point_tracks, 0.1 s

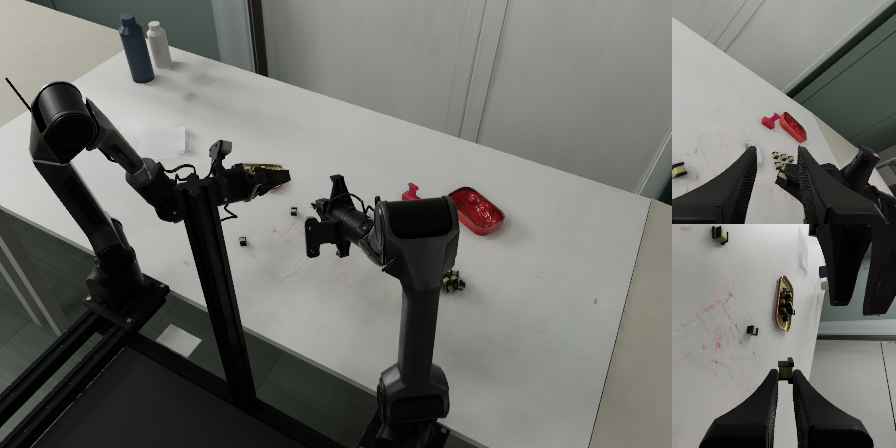R -27 -35 1153, -48 -31 82, -7 -92 -38, 12. L -113 -92 1136, 86 -23 46, 46 -8 -89, 33. Camera 925, 0 -69 -72
0: (352.5, 225.0, 1.054)
1: (323.2, 214.1, 1.159)
2: (322.1, 199.3, 1.147)
10: (221.9, 189.4, 1.081)
11: (284.3, 175.4, 1.113)
12: (274.4, 179.4, 1.160)

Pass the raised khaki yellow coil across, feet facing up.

0: (375.3, 224.0, 1.037)
1: (339.9, 200.6, 1.128)
2: (340.9, 188.9, 1.115)
10: (233.9, 197.4, 1.066)
11: (299.2, 192.3, 1.090)
12: (289.0, 183.4, 1.135)
